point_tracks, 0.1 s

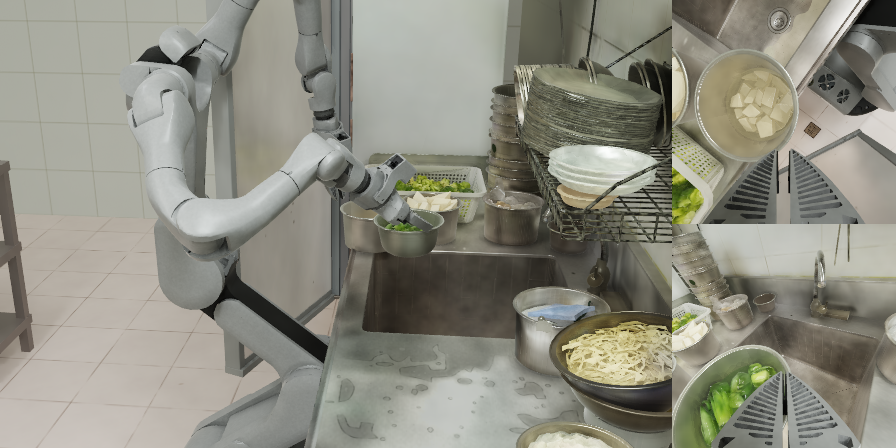R 208 6 1837, 65 40 65, 46 48 -75, 2. L 6 -83 2283, 15 88 46, -84 36 -41, 13. Camera 851, 0 -94 -34
0: (395.0, 205.1, 1.758)
1: (423.8, 224.2, 1.845)
2: (428.9, 228.8, 1.828)
10: (331.7, 156.5, 2.228)
11: (333.2, 196.9, 2.276)
12: (343.1, 192.9, 2.289)

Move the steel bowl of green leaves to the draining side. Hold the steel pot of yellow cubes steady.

0: (393.1, 218.1, 1.703)
1: (425.5, 239.1, 1.782)
2: (429.8, 243.7, 1.767)
10: (334.0, 157.1, 2.226)
11: (331.9, 198.0, 2.274)
12: (347.3, 193.4, 2.287)
